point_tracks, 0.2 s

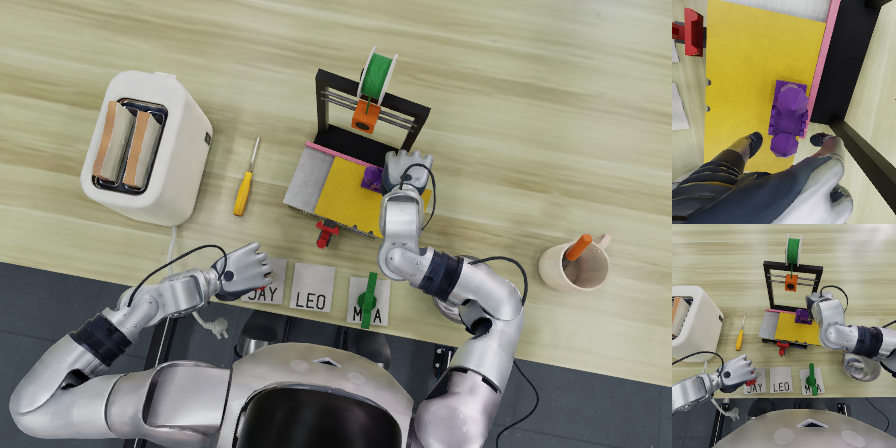R 97 -72 727, -8 15 99, 17 -97 16, 43, tips -2 69 136, 0 125 134, -11 81 86, -26 81 86, -39 85 77. L -141 93 749, -3 19 98, 94 -33 9, 36, tips 2 74 134, 0 124 135, 12 82 88, 27 82 88, 40 86 80. Camera 819, 2 -17 -98
0: (412.0, 160.6, 0.608)
1: (391.0, 199.2, 0.722)
2: (396.7, 163.6, 0.731)
3: (-0.002, 0.069, 0.136)
4: (0.000, 0.125, 0.134)
5: (-0.011, 0.081, 0.086)
6: (-0.026, 0.081, 0.086)
7: (-0.039, 0.085, 0.077)
10: (242.0, 271.8, 0.632)
11: (270.0, 272.0, 0.752)
12: (239.0, 282.9, 0.747)
13: (0.002, 0.074, 0.134)
14: (0.000, 0.124, 0.135)
15: (0.012, 0.082, 0.088)
16: (0.027, 0.082, 0.088)
17: (0.040, 0.086, 0.080)

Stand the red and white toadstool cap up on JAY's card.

0: (411.1, 161.6, 0.611)
1: (392.2, 188.4, 0.728)
2: (393.9, 177.1, 0.731)
3: (-0.004, 0.077, 0.133)
4: (-0.002, 0.114, 0.132)
10: (242.2, 271.7, 0.632)
11: (271.3, 271.6, 0.752)
12: (238.1, 283.2, 0.747)
13: (0.001, 0.073, 0.135)
